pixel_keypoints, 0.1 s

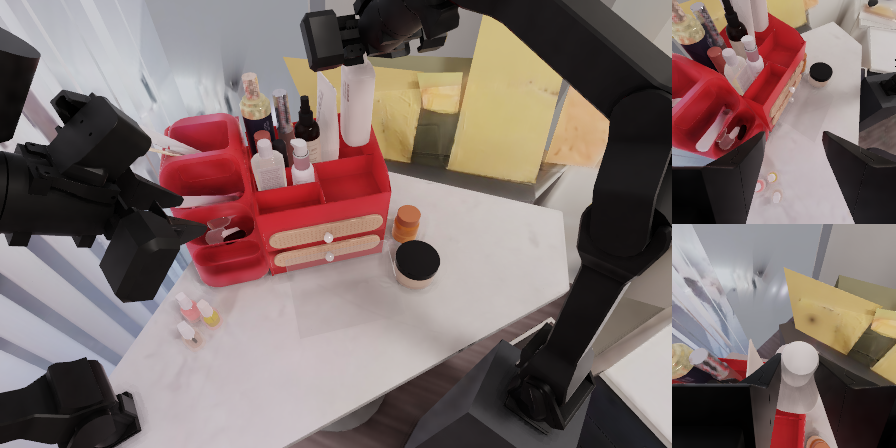R 32 -253 500, -27 -15 95, 94 -27 22, 21. L -160 -10 356, 52 8 85, 67 58 -46, 49. Camera 571, 0 -63 -78

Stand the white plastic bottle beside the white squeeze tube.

R554208524511258521529253516 L204461500365518497333459503
